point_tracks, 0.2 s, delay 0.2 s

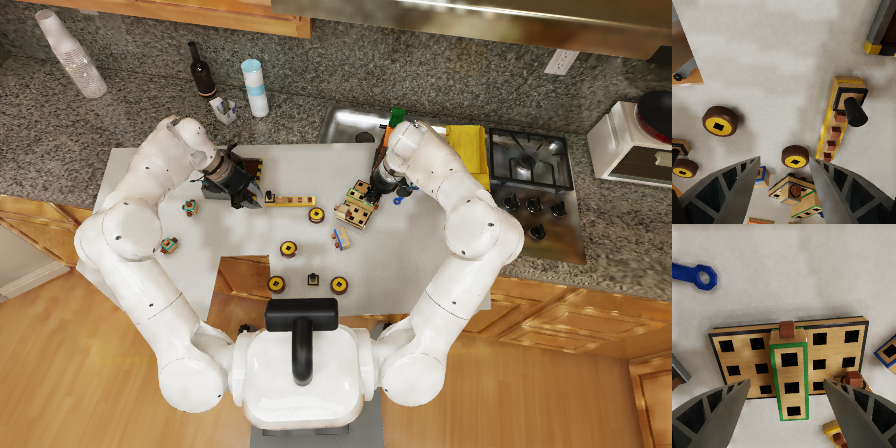R 107 -94 1163, -24 34 91, -54 73 -42, 56. L -218 -68 1105, 48 43 76, -4 -86 51, 36. Camera 1085, 2 -48 -88
0: (385.1, 175.1, 1.054)
1: (377.3, 184.6, 1.179)
2: (364.7, 202.0, 1.147)
10: (232.2, 178.8, 1.013)
11: (261.3, 192.5, 1.119)
12: (260.1, 208.7, 1.091)

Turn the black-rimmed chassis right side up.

0: (380.6, 174.9, 1.059)
1: (372.1, 184.4, 1.183)
2: (361.1, 202.9, 1.150)
10: (232.1, 178.8, 1.013)
11: (261.3, 192.4, 1.120)
12: (260.1, 208.8, 1.091)
